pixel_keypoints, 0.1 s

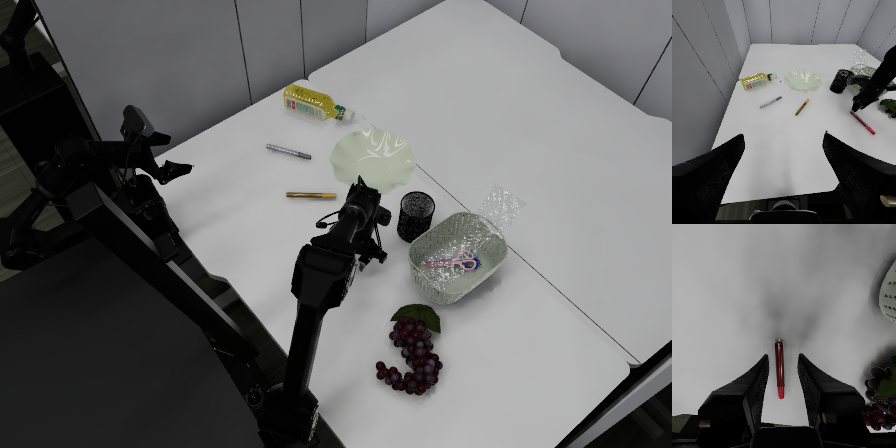R 47 87 1407, -4 62 79, 83 46 -32, 36. L -356 -155 1319, 71 -9 70, 56 67 -49, 100. Camera 1259, 0 -56 -83

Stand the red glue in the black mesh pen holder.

R521508500510547498527563500 L289396500
